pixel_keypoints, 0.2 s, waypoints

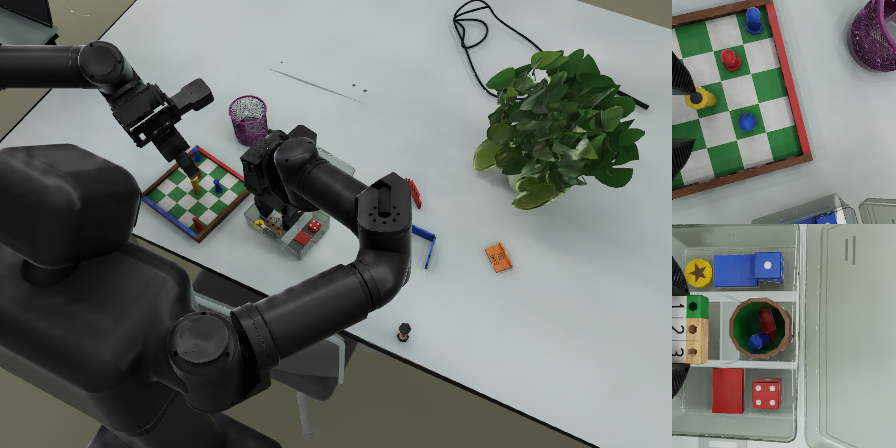R -125 -11 1360, 0 51 86, 80 51 -30, 45. L -315 -121 1365, 18 41 89, 59 68 -43, 30. Camera 1236, 0 -51 -86

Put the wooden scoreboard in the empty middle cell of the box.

R438452508432489506451507508 L332372500360427501350407499
